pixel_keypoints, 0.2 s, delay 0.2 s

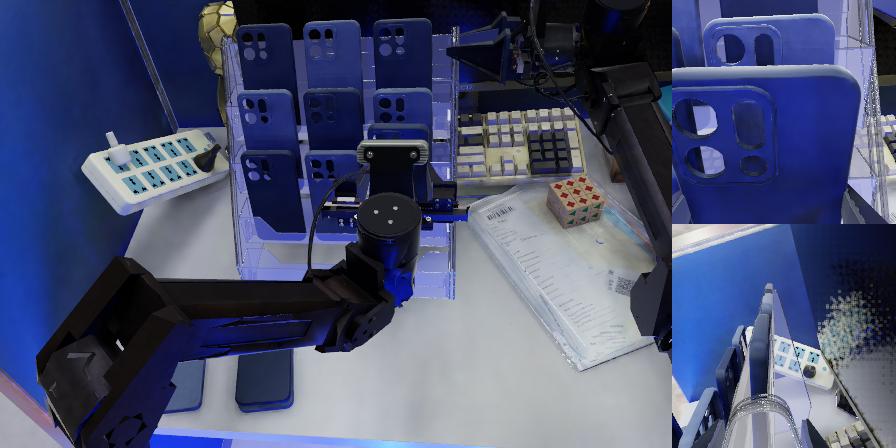R 151 -222 796, -99 -6 16, 17 -52 84, 41. L 77 -66 786, 14 -70 70, 99 3 -16, 71. Camera 766, -12 -66 -74

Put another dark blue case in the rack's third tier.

R718240500619245509620230493 L556514505596410502533409501
